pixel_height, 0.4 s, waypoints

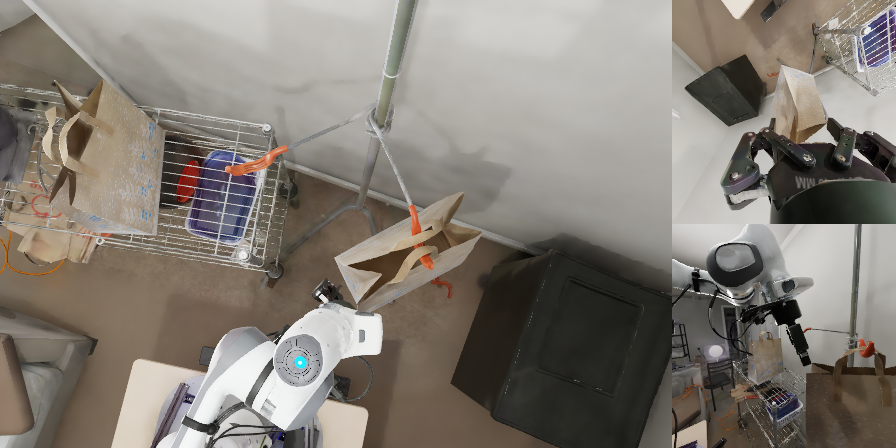R 36 1064 -12, 25 94 21, -68 2 73, 87. Camera 1469, 0 99 14, 100 0 0

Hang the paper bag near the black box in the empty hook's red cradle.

R358303404498499498499
